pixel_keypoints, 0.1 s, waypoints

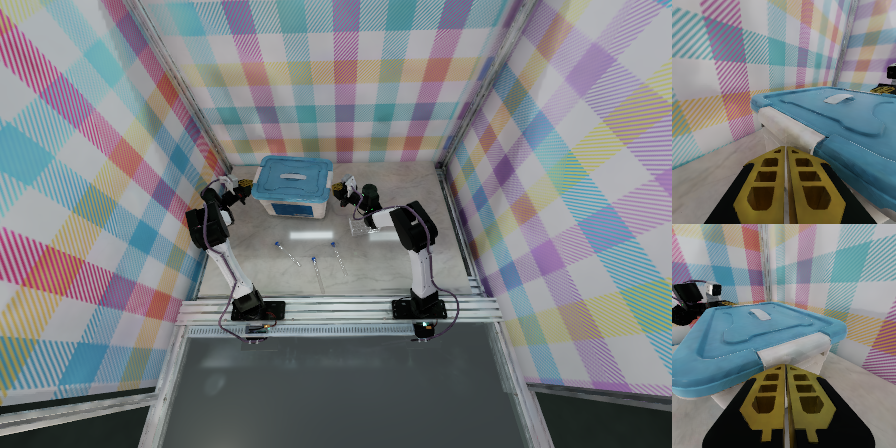R -8 -157 1014, -82 -48 32, 58 -71 40, 0. L -371 -180 1040, 71 -63 32, 71 59 -39, 0. Camera 963, -2 -51 -86

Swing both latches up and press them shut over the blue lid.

R522466508498450508499445508 L393463500
